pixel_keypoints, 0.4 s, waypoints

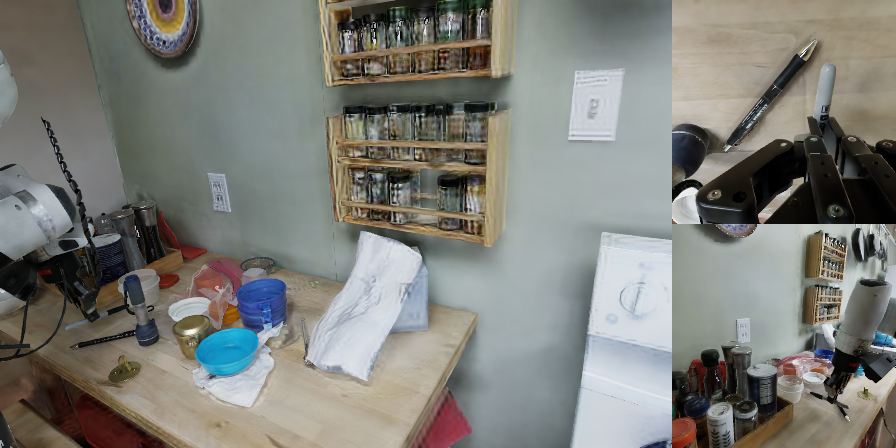R -533 197 941, 20 84 50, -81 -15 57, 11. Camera 517, -8 -94 -34

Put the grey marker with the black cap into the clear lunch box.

R249496519256578490253574486
